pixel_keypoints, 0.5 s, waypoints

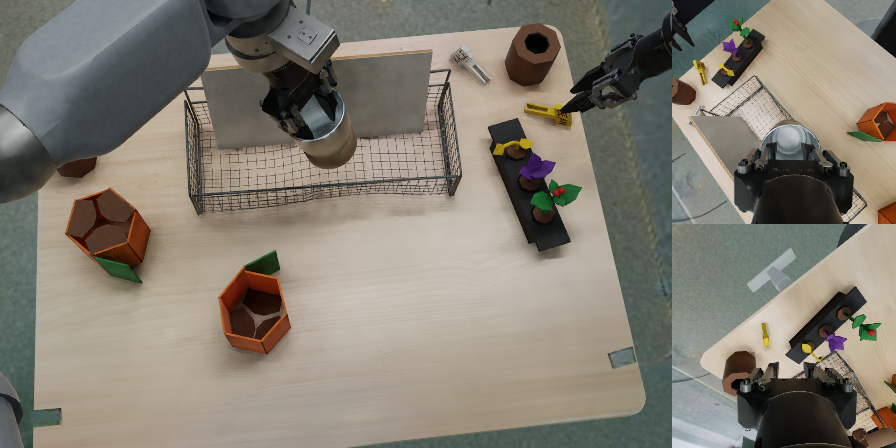R 315 -166 1070, -46 26 85, -47 74 -48, 36. L -17 -117 988, 27 38 88, -59 79 -16, 37. Camera 1077, 0 -33 -94

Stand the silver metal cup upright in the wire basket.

R806259523752283524741327536 L479277520465381520506320528
